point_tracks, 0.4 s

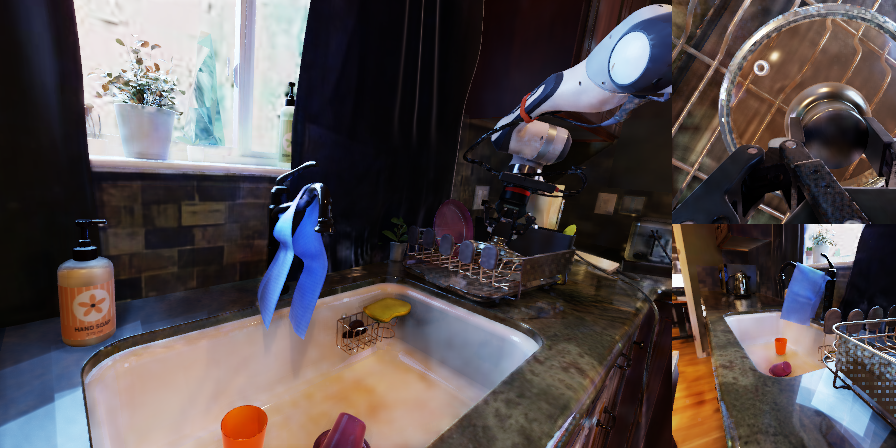R 472 47 939, -34 94 -1, -87 -31 38, 43. Camera 516, 8 -98 -18
0: (513.1, 201.3, 0.941)
1: (511.0, 243.9, 0.927)
2: (487.9, 236.8, 0.951)

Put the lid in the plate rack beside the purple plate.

0: (512.5, 206.1, 0.943)
1: (502.7, 246.3, 0.938)
2: (494.5, 243.7, 0.946)
